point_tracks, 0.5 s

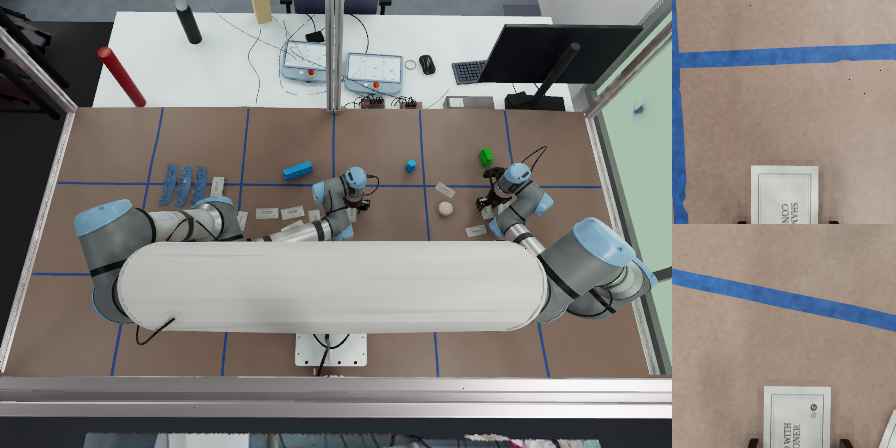R 639 -72 1690, -1 35 94, 98 -17 8, 58. L 65 -56 1677, -1 35 94, 100 6 -1, 59. Camera 1564, 1 -35 -94
0: (497.8, 195.2, 1.577)
1: (477.8, 208.5, 1.687)
2: (495.5, 205.5, 1.693)
10: (353.0, 199.1, 1.564)
11: (360.9, 211.2, 1.676)
12: (342.2, 210.1, 1.677)

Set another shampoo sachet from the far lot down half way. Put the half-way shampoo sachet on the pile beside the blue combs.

0: (497.5, 195.1, 1.577)
1: (480.5, 207.9, 1.688)
2: (492.2, 205.9, 1.692)
10: (352.6, 199.3, 1.564)
11: (357.4, 211.2, 1.676)
12: (345.0, 210.4, 1.677)
